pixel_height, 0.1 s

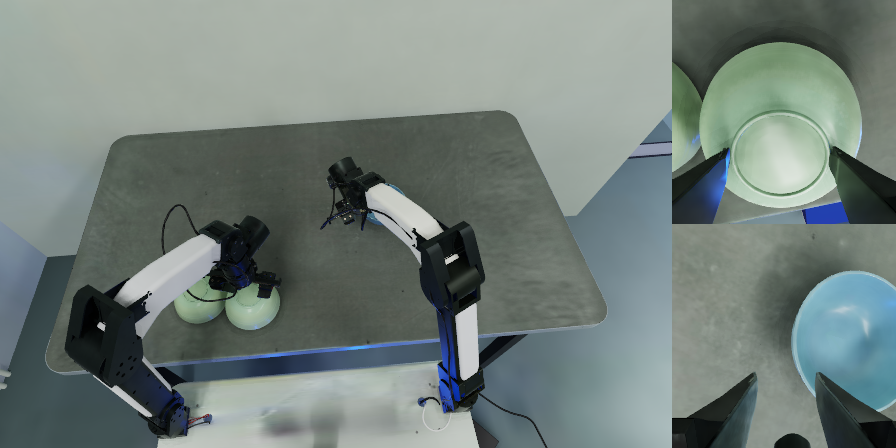R 55 839 591, 5 88 46, 90 -24 36, 34. L -212 859 368, -1 100 1, 99 1 -16, 62. Camera 948, -1 84 54, 100 1 0

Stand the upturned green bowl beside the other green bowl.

R360209108 L249294082500500500485
